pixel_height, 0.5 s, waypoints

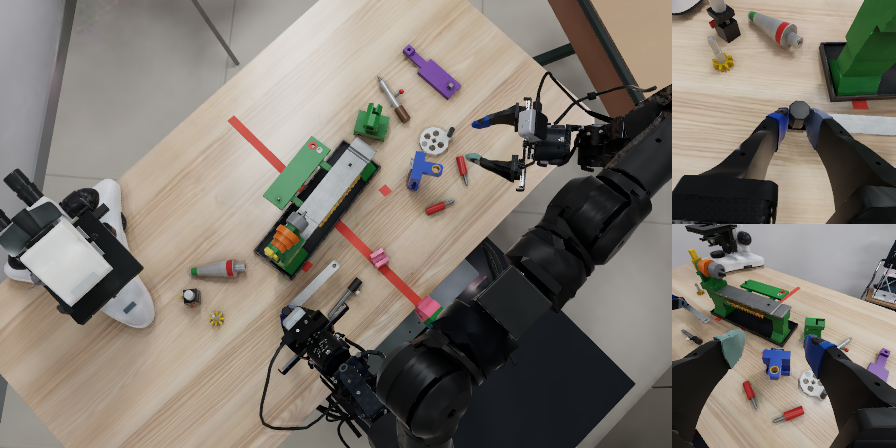R 237 1186 428, -96 23 13, 14 2 99, 53. L -90 1345 151, -60 50 62, 71 -2 71, 16. Camera 1402, 0 97 23, 100 0 0

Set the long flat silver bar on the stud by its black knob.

R474141216500500500501 L269355063502477500484
